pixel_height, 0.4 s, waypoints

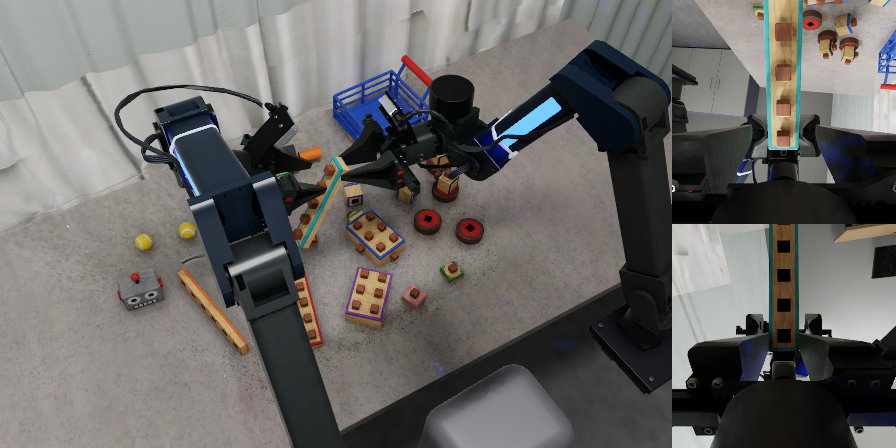R 8 754 652, -92 2 -39, 39 -12 -92, 31. L -40 750 632, 83 47 29, -39 11 92, 57. Camera 1037, 0 81 59, 100 1 0

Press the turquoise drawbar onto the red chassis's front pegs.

R344169283500500500469 L330180273500500501501
